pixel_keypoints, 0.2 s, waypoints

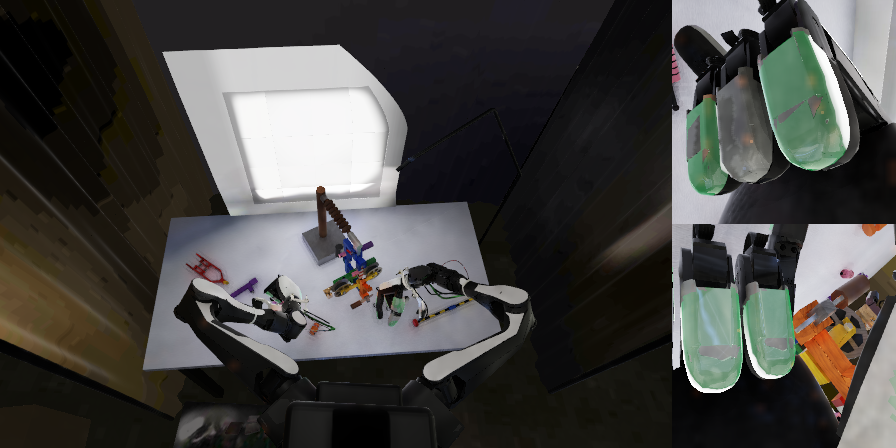R 168 317 1299, -71 67 -23, 42 13 -90, 49, tips 43 114 76, 49 39 82, 24 79 11, 36 79 -5, 51 78 -21. L -216 272 1298, -40 53 75, 5 -80 60, 35, tips 20 -107 68, 22 -43 71, 16 -78 7, 32 -76 -5, 50 -74 -17. Camera 1306, 0 -56 -83

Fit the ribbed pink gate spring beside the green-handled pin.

R573603500543634503556647496t500499500i500500500 L444598504435606507433633503t500500500i500500500
